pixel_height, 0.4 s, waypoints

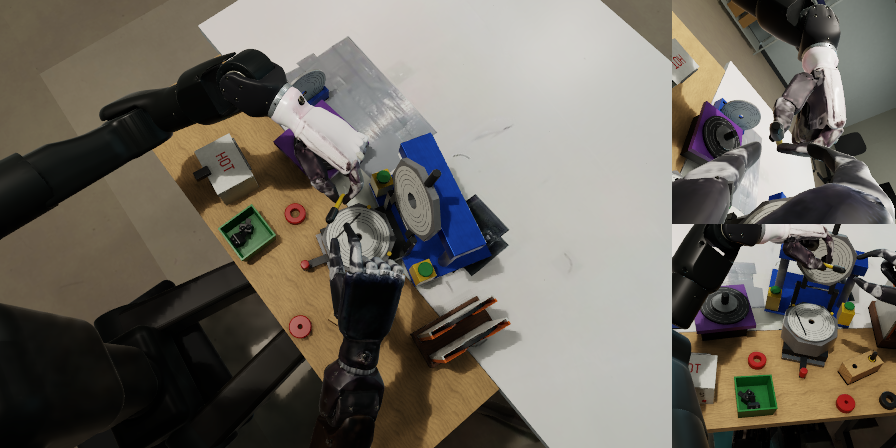R -1 615 159, -36 13 92, 42 -86 29, 32, tips -19 82 182, -20 131 191, -27 87 128, -44 92 126, -64 97 121. L 0 643 216, 7 70 -71, 93 -30 -20, 6, tips -2 110 161, -3 144 167, 13 111 115, 30 104 112, 46 110 111. Camera 917, -1 96 27, 100 1 0

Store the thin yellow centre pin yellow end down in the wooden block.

R329218294501504497499t500501500i500499500 L342203274499500500494t500499500i500500500
